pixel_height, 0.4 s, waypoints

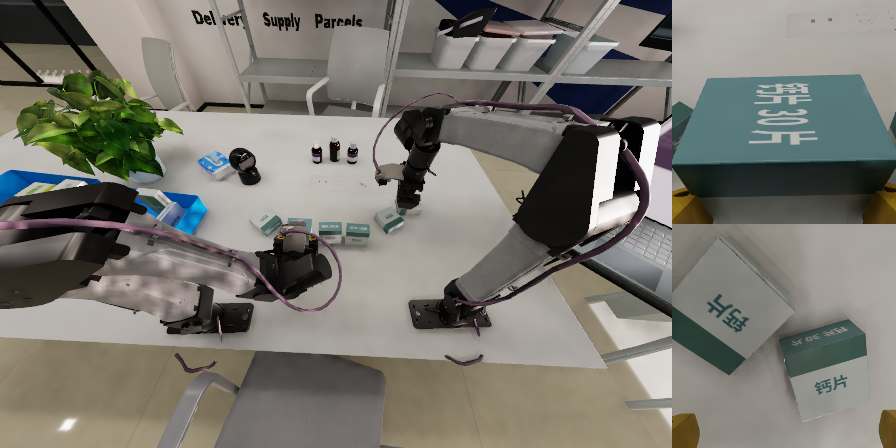R 217 423 419, 5 99 16, 19 -17 97, 79. L -105 481 291, -2 35 94, 100 7 0, 63. Camera 547, 1 82 58, 100 -1 0

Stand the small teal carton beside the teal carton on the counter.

R407191091479479479501 L299235078505498493489
